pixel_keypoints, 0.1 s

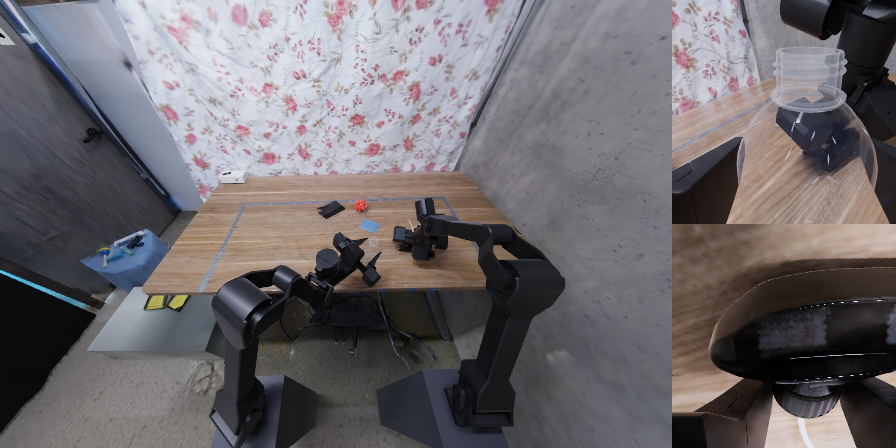R 319 70 763, 14 28 95, -97 -15 19, 27. L 114 75 612, 78 -46 43, 62 67 -41, 55. Camera 621, -2 -70 -72

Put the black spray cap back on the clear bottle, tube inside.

R587515494581525499576524492 L507565501538540515531528488
